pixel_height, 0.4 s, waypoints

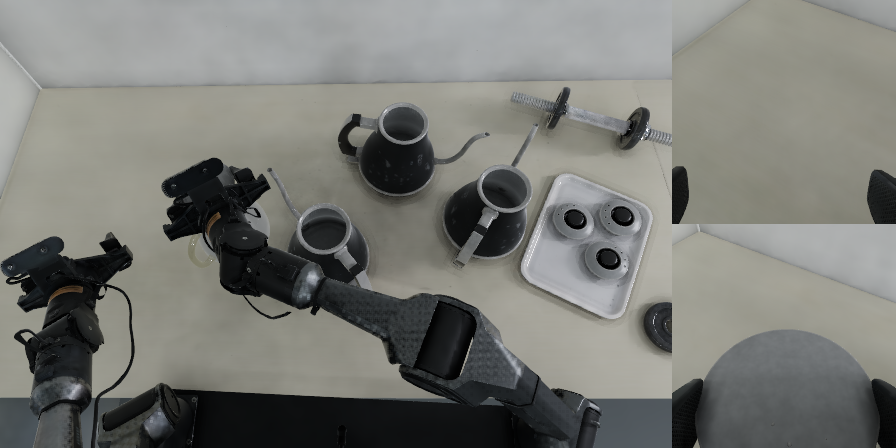R -227 649 348, -43 52 74, 86 -1 51, 88. L -435 689 249, -39 57 72, 88 0 48, 98. Camera 869, -3 92 40, 100 3 0

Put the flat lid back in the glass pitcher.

R211194195500498500486 L081255180500500500501
